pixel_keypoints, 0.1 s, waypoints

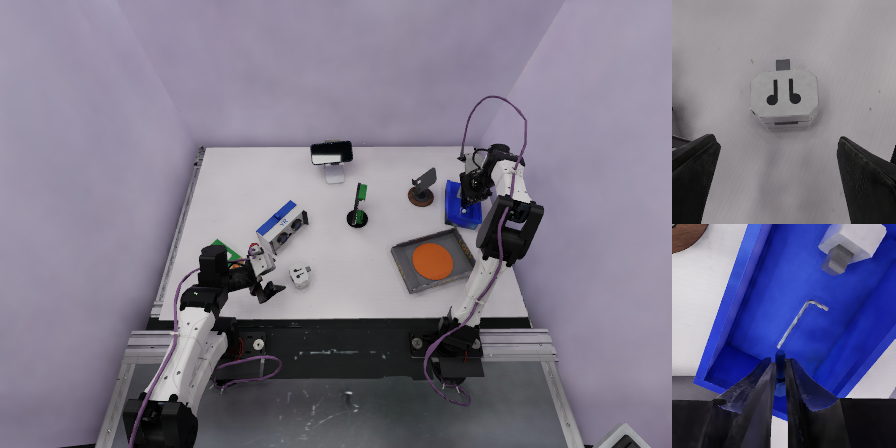R 438 -73 1070, -13 19 97, 97 -18 16, 6. L -166 141 896, 82 -16 55, 42 82 -39, 79. Camera 951, 0 -52 -85

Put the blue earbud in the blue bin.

R645459527624472526628471524 L400591500449600498436550502
